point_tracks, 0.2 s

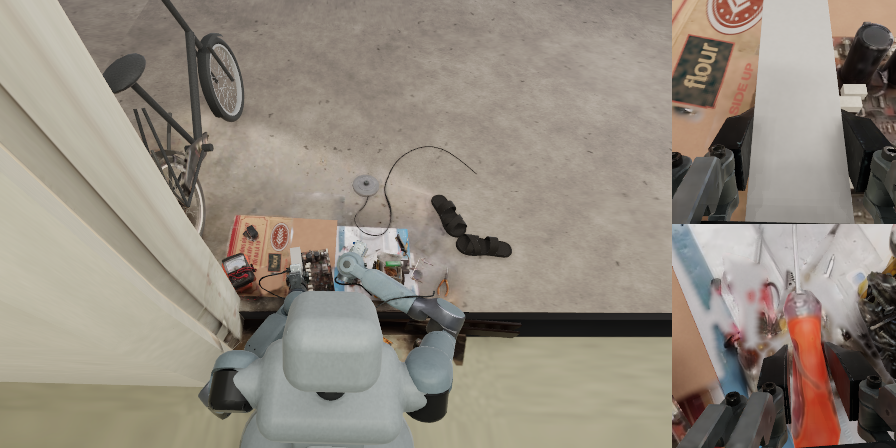R 93 171 1504, 14 10 98, 91 38 -17, 26. L -165 199 1490, -11 -29 95, 99 -14 8, 45. Camera 1451, 3 -54 -84
0: (354.9, 263.9, 1.386)
1: (352.6, 261.4, 1.508)
2: (362.3, 265.6, 1.500)
10: (297.8, 282.7, 1.376)
11: (305.0, 269.0, 1.492)
12: (290.1, 271.3, 1.487)

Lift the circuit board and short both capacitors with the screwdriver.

0: (356.5, 263.6, 1.374)
1: (355.3, 261.6, 1.494)
2: (359.7, 263.2, 1.492)
10: (299.3, 283.7, 1.349)
11: (301.0, 269.9, 1.463)
12: (296.3, 271.1, 1.462)
